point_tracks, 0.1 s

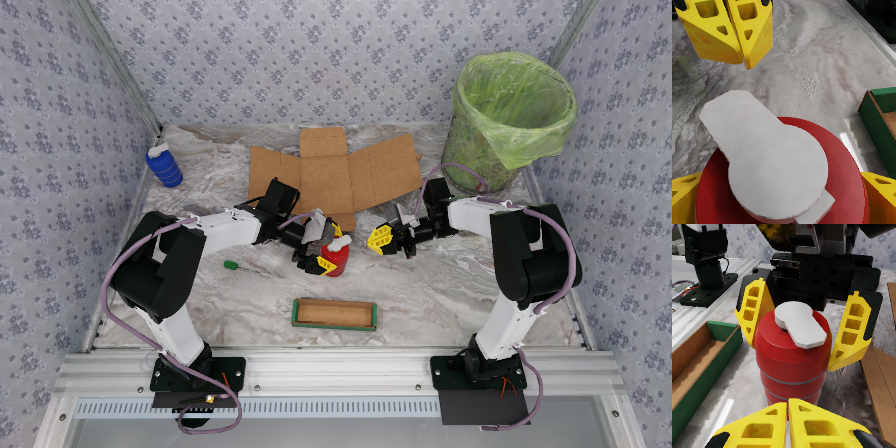R 86 43 831, -96 26 10, -17 -84 51, 0. L -3 65 847, 88 38 29, -21 85 -49, 70. Camera 853, -1 -50 -87
0: (424.3, 229.4, 0.819)
1: (374.2, 246.3, 0.826)
2: (372.2, 238.8, 0.836)
10: (288.2, 232.7, 0.813)
11: (330.8, 269.0, 0.825)
12: (338.7, 235.1, 0.869)

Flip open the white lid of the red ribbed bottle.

0: (424.3, 229.3, 0.819)
1: (374.2, 246.2, 0.826)
2: (372.2, 238.7, 0.836)
10: (289.0, 235.8, 0.813)
11: (331.6, 271.4, 0.819)
12: (340.4, 241.9, 0.858)
